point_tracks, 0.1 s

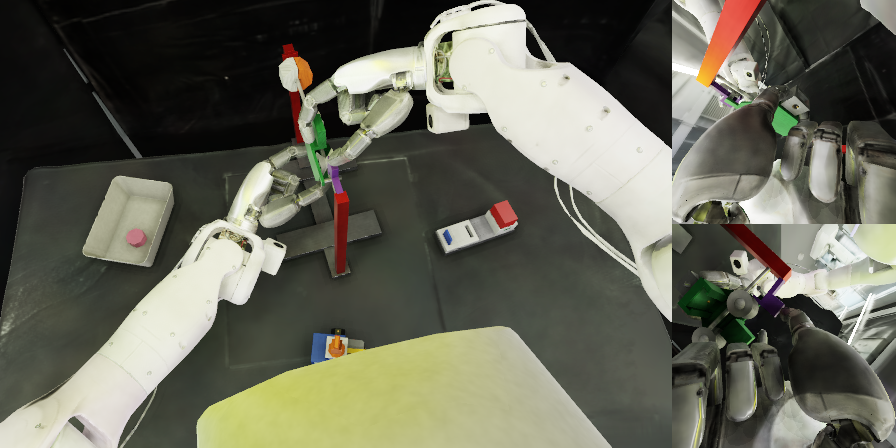R -14 -99 568, -51 78 37, 62 63 -47, 37, tips -52 -73 200, -48 -119 199, -27 -77 97, -7 -79 92, 11 -86 82. L -21 -82 690, 96 -25 12, -28 -83 48, 30, tips -49 74 196, -49 114 195, -27 78 98, -6 80 93, 13 86 84. Camera 800, 0 -42 -91
0: (376.1, 63.0, 0.524)
1: (312.3, 135.7, 0.582)
2: (339.2, 159.9, 0.555)
3: (-0.052, -0.073, 0.200)
4: (-0.048, -0.119, 0.199)
5: (-0.027, -0.077, 0.097)
6: (-0.007, -0.079, 0.092)
7: (0.011, -0.086, 0.082)
10: (247.1, 190.5, 0.676)
11: (318.2, 159.8, 0.702)
12: (326.6, 184.4, 0.678)
13: (-0.049, 0.074, 0.196)
14: (-0.049, 0.114, 0.195)
15: (-0.027, 0.078, 0.098)
16: (-0.006, 0.080, 0.093)
17: (0.013, 0.086, 0.084)

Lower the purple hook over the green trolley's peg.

0: (374.4, 61.1, 0.527)
1: (311.4, 134.0, 0.584)
2: (337.5, 157.5, 0.558)
3: (-0.052, -0.072, 0.200)
10: (247.2, 190.6, 0.676)
11: (320.7, 167.0, 0.695)
12: (324.1, 176.9, 0.686)
16: (-0.005, 0.079, 0.094)
